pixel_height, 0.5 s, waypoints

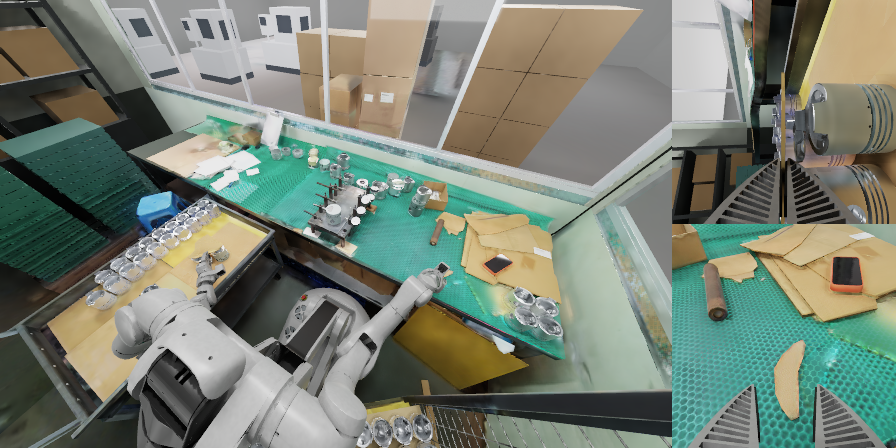R 490 901 437, 58 67 46, 62 0 -78, 55. L -782 1026 644, -44 16 89, 7 99 -14, 3. Camera 1157, 0 76 65, 100 0 0

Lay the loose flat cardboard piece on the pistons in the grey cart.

R438276256500500500501 L208255120499500500529
